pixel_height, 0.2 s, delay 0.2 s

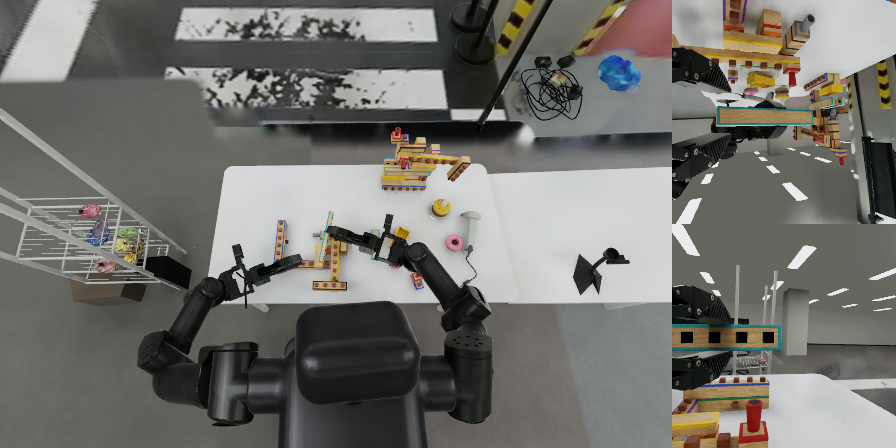R -28 1155 428, -94 4 35, 5 100 3, 31. L -140 1157 322, 91 8 41, 10 -99 -3, 48. Camera 1337, -1 93 37, 100 1 0

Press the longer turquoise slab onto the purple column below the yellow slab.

R325232186500501506469 L302258184500500492501
